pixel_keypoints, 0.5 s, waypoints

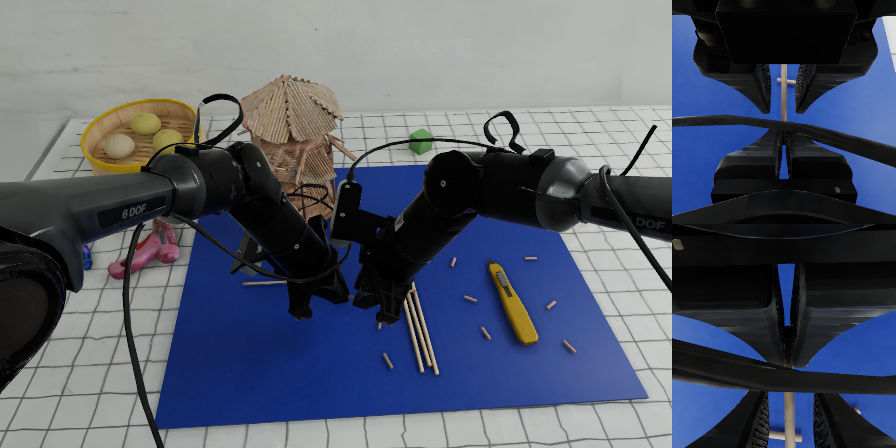R 35 91 540, -39 59 71, 12 -73 67, 19. L 2 93 548, 49 63 60, -11 73 -68, 2. Camera 535, 0 -66 -75

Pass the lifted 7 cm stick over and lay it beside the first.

R597508531551613516547573521 L438519504488609508490593502
